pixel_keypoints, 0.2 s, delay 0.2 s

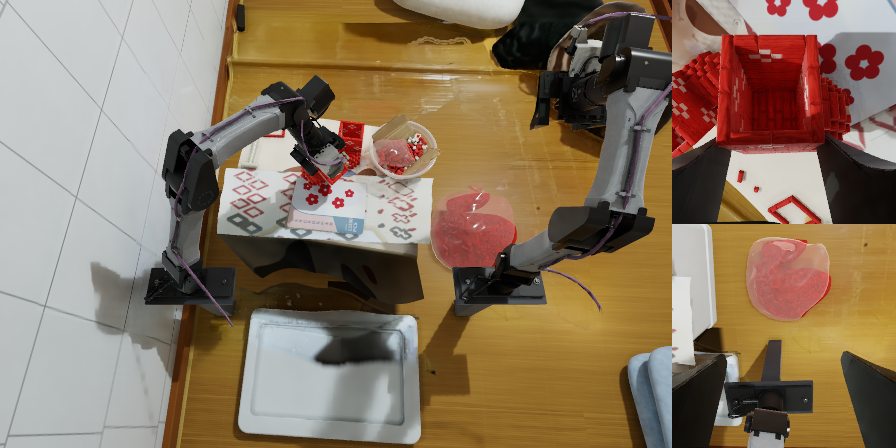R 465 -215 822, 1 -9 100, 100 1 -1, 87. L -37 -174 1018, 42 46 78, -73 69 -1, 63. Camera 991, -2 -38 -92

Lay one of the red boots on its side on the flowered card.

R753334500 L483385459485427482506409477
